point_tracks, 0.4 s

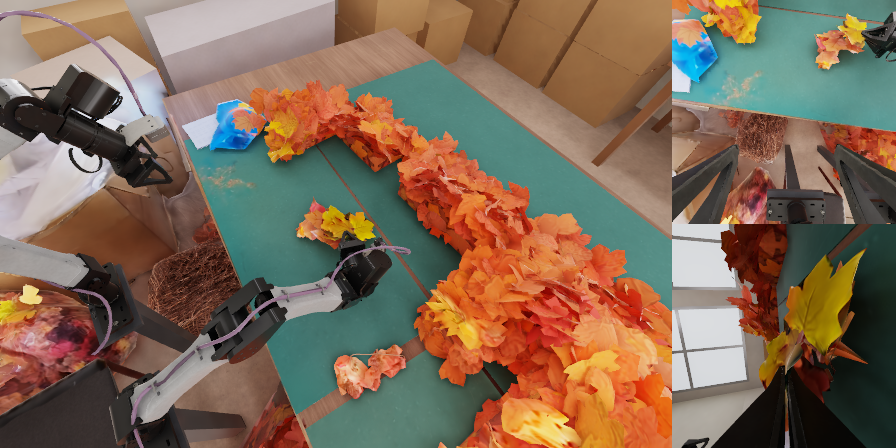R 31 32 896, -19 -69 70, 7 70 71, 1. L -397 -129 700, 39 24 89, 60 66 -44, 90. Camera 838, 0 -54 -84
0: (356.4, 268.3, 0.812)
1: (346.5, 232.7, 0.888)
2: (346.9, 237.7, 0.903)
10: (101.5, 140.9, 0.593)
11: (167.2, 181.1, 0.676)
12: (149.8, 152.6, 0.724)

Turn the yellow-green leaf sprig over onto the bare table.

0: (356.7, 268.0, 0.811)
1: (346.5, 232.5, 0.888)
2: (346.9, 237.2, 0.902)
10: (101.5, 141.0, 0.593)
11: (167.2, 181.2, 0.676)
12: (149.8, 152.6, 0.724)
